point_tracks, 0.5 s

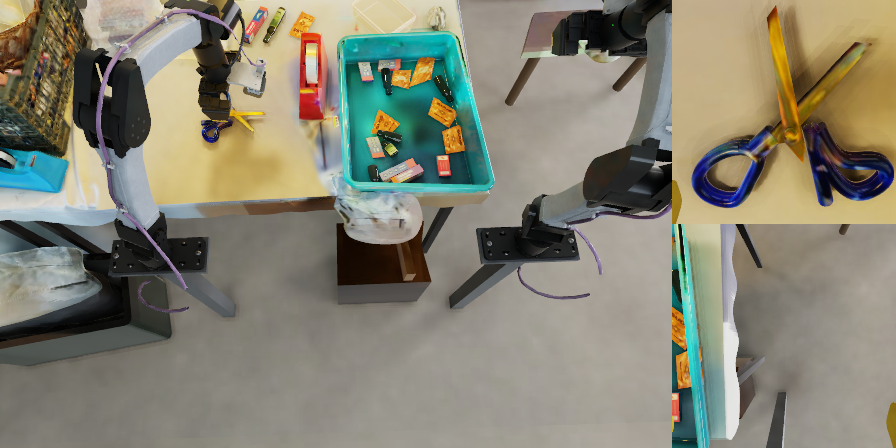R 452 -320 845, -3 -10 99, 100 0 3, 93. L -243 -287 1062, 4 34 94, -10 94 -33, 93. Camera 979, -1 -35 -94
0: (631.5, 24.1, 0.726)
1: (556.8, 45.5, 0.844)
2: (618.9, 46.0, 0.847)
10: (212.9, 61.1, 0.949)
11: (223.5, 118.1, 1.043)
12: (232.4, 75.5, 1.081)

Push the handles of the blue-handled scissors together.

10: (216.9, 61.6, 0.954)
11: (223.9, 118.6, 1.046)
12: (235.6, 77.1, 1.086)
